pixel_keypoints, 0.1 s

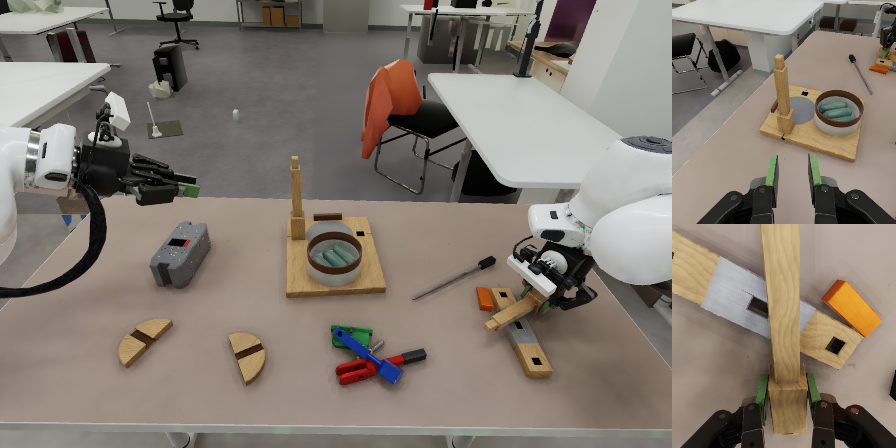R 387 146 710, -8 74 67, -53 -60 60, 33. L -254 -66 640, 78 10 61, 47 55 -69, 31. Camera 563, 3 -79 -61

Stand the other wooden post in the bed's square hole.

R730546493704615508695604480 L276425500359456497353433503
